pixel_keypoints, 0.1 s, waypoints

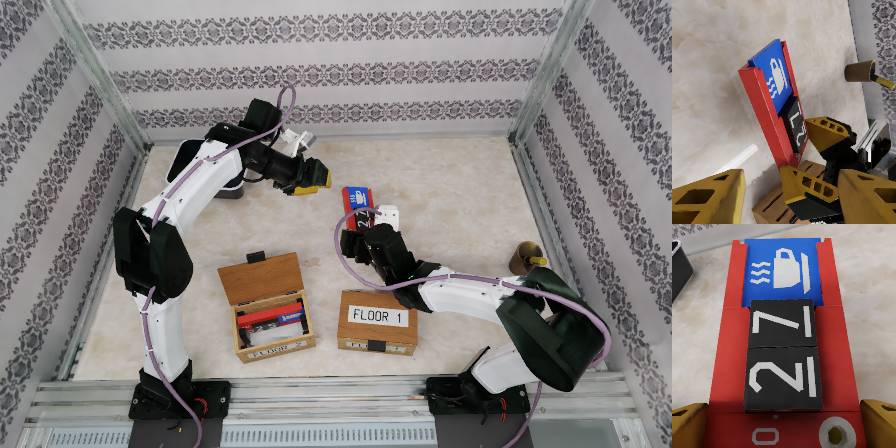R 65 23 918, -28 -42 86, 95 2 31, 70. L -36 -82 878, 77 31 56, 63 -16 -76, 44. Camera 893, -3 -56 -83

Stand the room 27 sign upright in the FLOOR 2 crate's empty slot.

R542546481507490464537500475 L439411501497436493478448501
